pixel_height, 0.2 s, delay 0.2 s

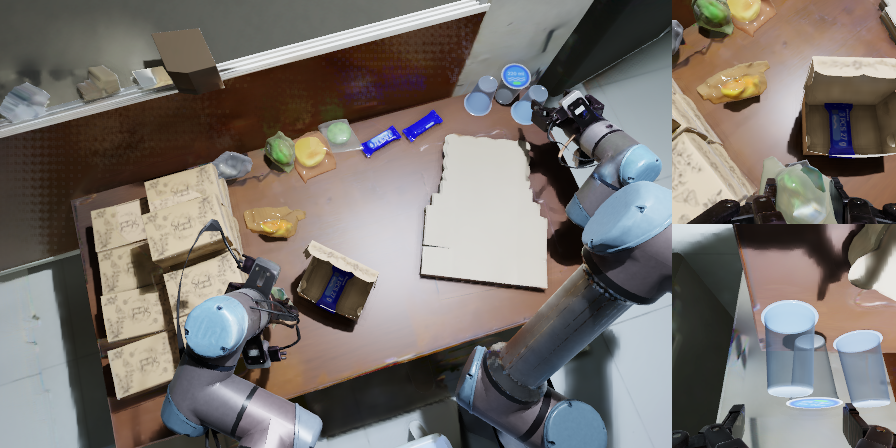R 502 1023 628, -26 50 83, -95 0 -30, 79. L -121 956 145, 13 96 27, 90 0 -43, 45. Camera 1146, 0 95 30, 100 0 0

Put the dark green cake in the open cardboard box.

R549099123500500500501 L286293176499500499499
